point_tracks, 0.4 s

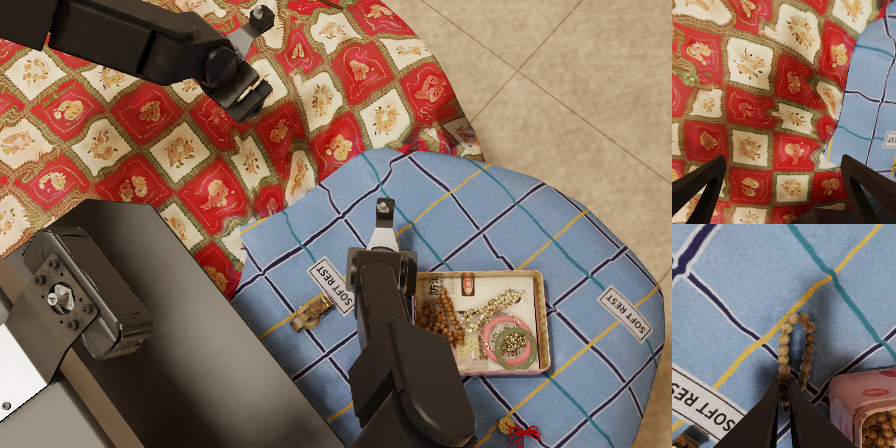R 74 73 1296, 9 5 99, 99 6 -9, 8. L -148 -193 1202, 14 18 97, 73 65 -23, 89. Camera 1285, 0 -32 -95
0: (380.7, 271.5, 1.176)
1: (374.8, 270.0, 1.297)
2: (392.5, 271.2, 1.294)
10: (209.8, 59.2, 1.085)
11: (260.1, 113.8, 1.190)
12: (207.6, 67.7, 1.214)

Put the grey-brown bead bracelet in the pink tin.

0: (387.4, 268.1, 1.160)
1: (384.2, 267.2, 1.280)
2: (397.2, 268.2, 1.278)
10: (209.8, 59.2, 1.085)
11: (260.4, 114.1, 1.189)
12: (207.4, 67.5, 1.214)
